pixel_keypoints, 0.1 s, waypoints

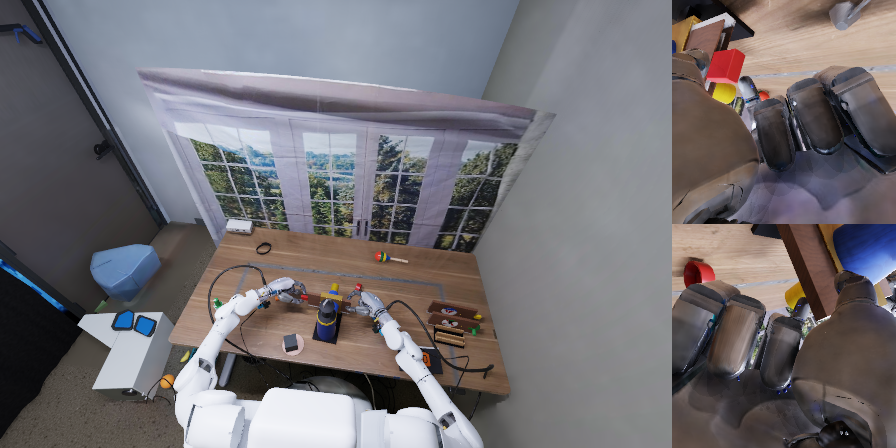R 55 353 1266, -77 31 55, -20 70 -68, 31, tips -45 -148 227, -42 -187 226, -17 -148 123, 4 -150 118, 19 -160 112. L -153 335 1308, 61 63 48, 19 -70 69, 31, tips -69 139 224, -69 180 224, -34 144 124, -13 145 122, 3 152 113. Camera 1280, 4 -69 -72

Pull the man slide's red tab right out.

R533612505510616497510622513t506490496i504511497l500500500 L450589503469607495468613512t506511496i505488496
